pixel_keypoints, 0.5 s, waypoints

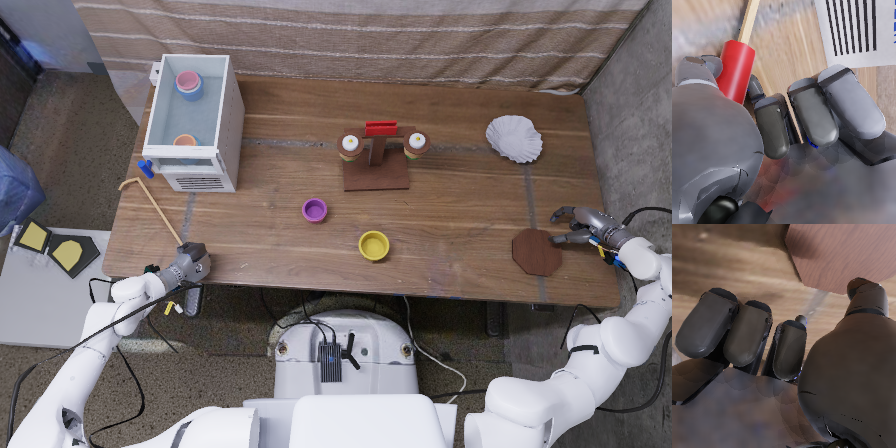R 622 19 1258, -43 35 84, -39 76 -51, 54, tips -54 -133 234, -55 -198 235, -22 -142 136, 2 -144 130, 17 -149 127. L -415 94 1254, -52 -31 79, 77 -56 29, 25, tips -71 153 214, -71 188 216, -40 149 120, -16 154 117, 1 158 112. Camera 1221, 1 -38 -93

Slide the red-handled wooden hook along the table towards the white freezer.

R755487500719497498715523502i500500500 L351575499350542499339550503t500499500
